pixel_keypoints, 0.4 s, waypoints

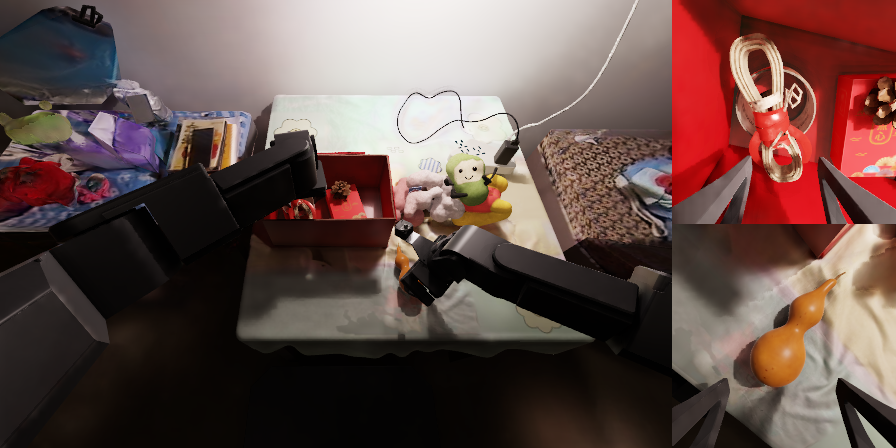R 175 106 610, -14 38 91, 69 -63 36, 82. L -75 -52 663, -2 45 89, 98 -18 11, 51. Base. Camera 653, 1 -50 -87

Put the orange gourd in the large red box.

R604558558563607547592554548 L456386410481434432444443431 B500500500
